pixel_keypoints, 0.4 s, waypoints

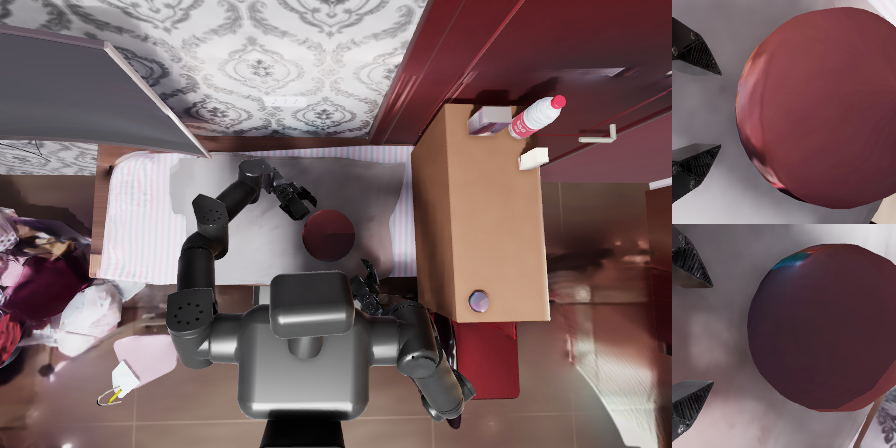R 62 158 1540, -29 -54 79, 82 -56 -8, 81. L -109 -48 1546, 34 35 87, -75 66 3, 63. Camera 1607, 5 -10 -99

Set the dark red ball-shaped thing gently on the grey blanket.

R531607492509585493530564494 L453454490461484491475465491
